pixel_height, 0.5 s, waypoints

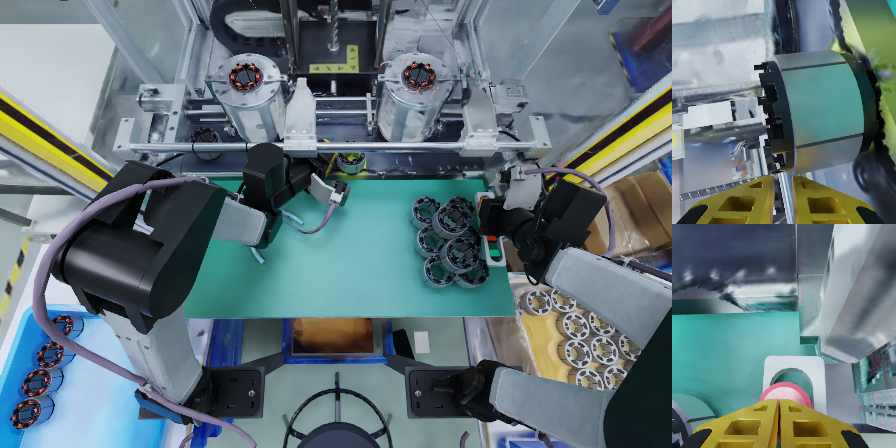R 316 577 254, -4 70 71, 100 6 1, 0. L -6 546 357, 67 24 71, -20 97 -14, 8. Camera 591, 0 94 34, 100 0 0

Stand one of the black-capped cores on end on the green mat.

R489207007497501500500 L329170047500495487499
